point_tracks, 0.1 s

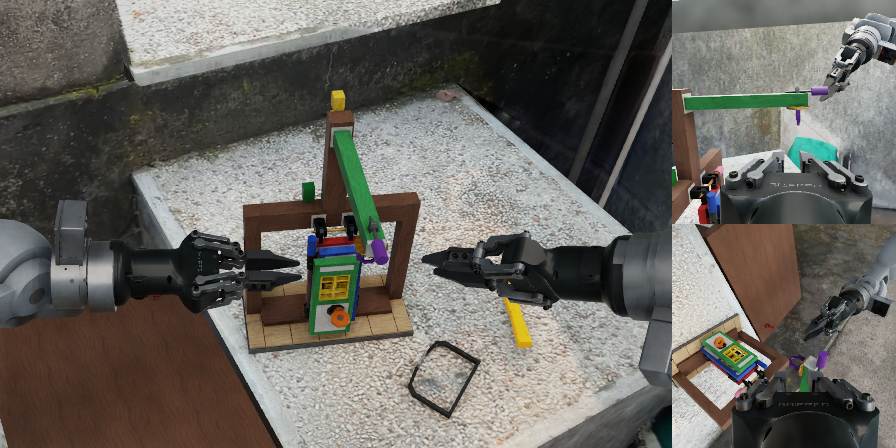R 103 44 722, -79 0 61, -53 -49 -70, 25. L -50 50 787, 97 0 22, 15 73 -67, 18. Camera 869, 7 -72 -69
0: (554.0, 272.5, 0.649)
1: (447.0, 276.7, 0.738)
2: (428.0, 257.0, 0.706)
10: (179.6, 271.6, 0.761)
11: (292.9, 283.1, 0.775)
12: (289.1, 256.7, 0.800)

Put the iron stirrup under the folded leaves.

0: (551.4, 284.5, 0.700)
1: (455.2, 290.5, 0.791)
2: (436.2, 278.8, 0.763)
10: (154.6, 244.6, 0.789)
11: (257.5, 277.2, 0.823)
12: (256.9, 250.1, 0.847)
